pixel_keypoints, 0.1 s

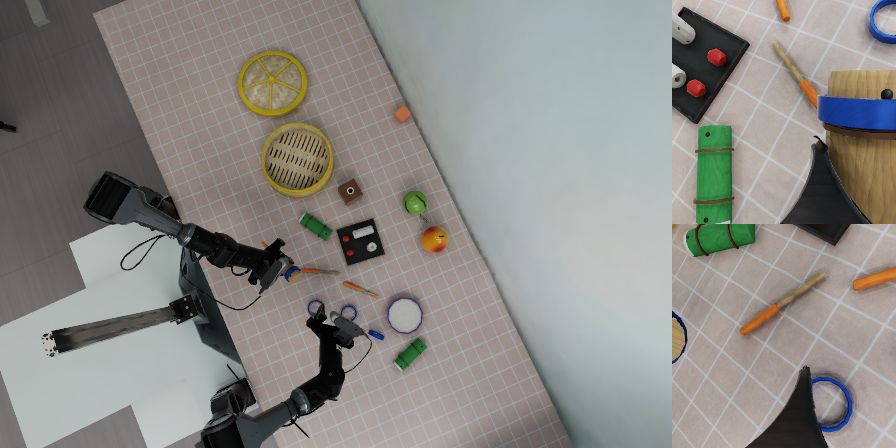R -14 251 1086, -1 -52 86, 78 53 33, 59. L -144 120 1092, 58 25 78, -59 79 18, 38. Camera 1199, 0 -12 -99

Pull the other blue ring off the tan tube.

R484678485473609465489633489 L417553498444574497454555499
